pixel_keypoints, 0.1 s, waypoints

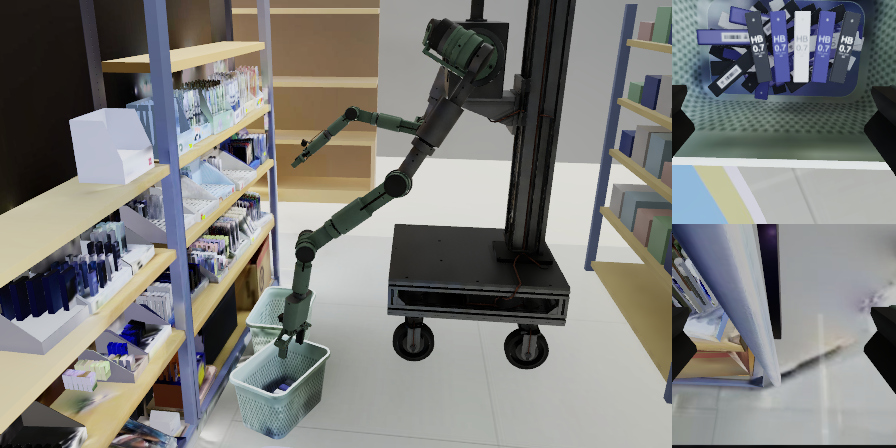R -181 -259 2560, -74 60 30, 10 -34 94, 75. L -134 375 1756, -15 89 42, 49 -30 82, 75. Base. Camera 1194, 0 -94 -34

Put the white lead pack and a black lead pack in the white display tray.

R479385500457415500460407500 L460638500464677500446700500 B509488500
